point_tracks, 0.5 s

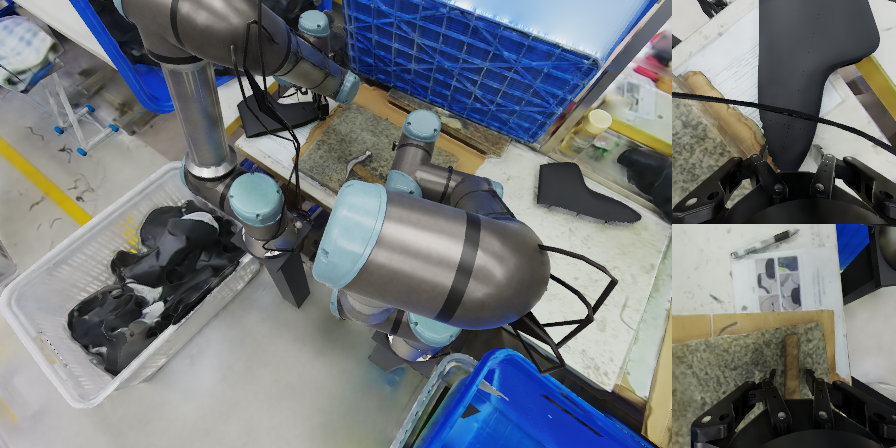R 177 -74 1032, 0 41 91, -68 67 -30, 51. L -54 -370 1195, 1 41 91, -29 -87 39, 74. Camera 954, 0 -41 -91
0: (407.0, 174.8, 0.923)
1: (407.3, 189.4, 1.043)
2: (391.4, 206.0, 1.021)
10: (317.5, 81.5, 1.086)
11: (315.5, 99.1, 1.214)
12: (323.5, 120.7, 1.177)

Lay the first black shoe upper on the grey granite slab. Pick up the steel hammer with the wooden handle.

0: (407.0, 174.7, 0.923)
1: (401.7, 195.3, 1.035)
2: (397.2, 199.9, 1.029)
10: (317.7, 81.7, 1.087)
11: (317.8, 105.9, 1.203)
12: (320.8, 114.1, 1.189)
